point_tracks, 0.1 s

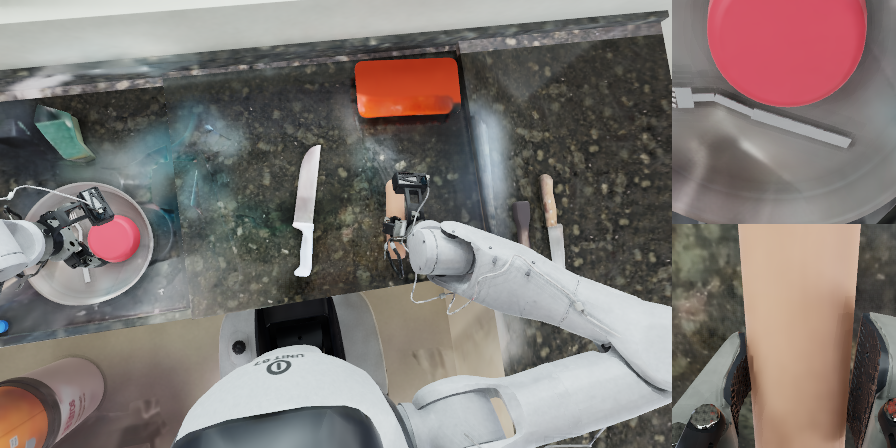R 139 -5 903, -19 -23 95, 98 2 20, 43. L -527 28 835, 2 -4 100, 54 84 2, 119. Camera 972, 9 -6 -99
0: (416.2, 235.3, 0.789)
1: (383.2, 221.4, 0.897)
2: (409.2, 221.9, 0.910)
10: (45.8, 242.1, 0.715)
11: (106.8, 264.6, 0.837)
12: (70.6, 209.5, 0.833)

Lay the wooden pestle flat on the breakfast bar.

0: (442.0, 238.8, 0.788)
1: (416.2, 224.9, 0.902)
2: (424.5, 225.1, 0.905)
10: (45.9, 242.3, 0.715)
11: (106.9, 264.7, 0.837)
12: (70.4, 209.3, 0.833)
